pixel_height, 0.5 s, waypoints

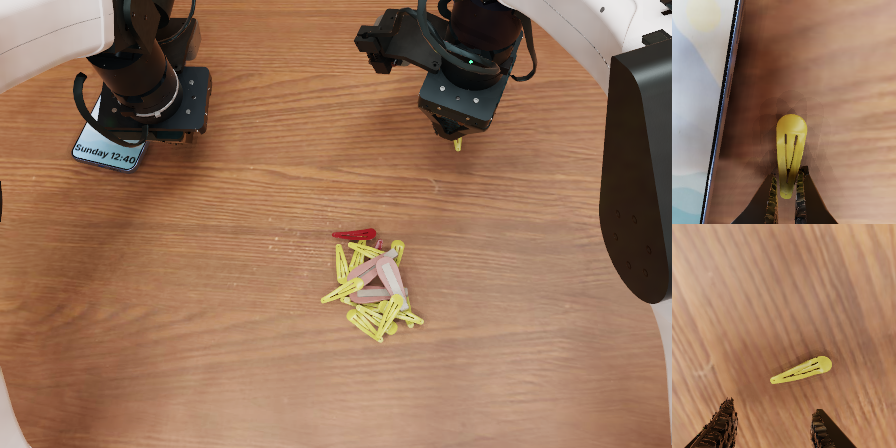R 82 638 430, -7 99 7, 38 -4 92, 36. L -203 681 444, 1 99 16, 100 0 -6, 8. Camera 699, -5 90 44, 100 6 0

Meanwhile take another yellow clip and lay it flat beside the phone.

R431184066500581505499 L180134018500501500492
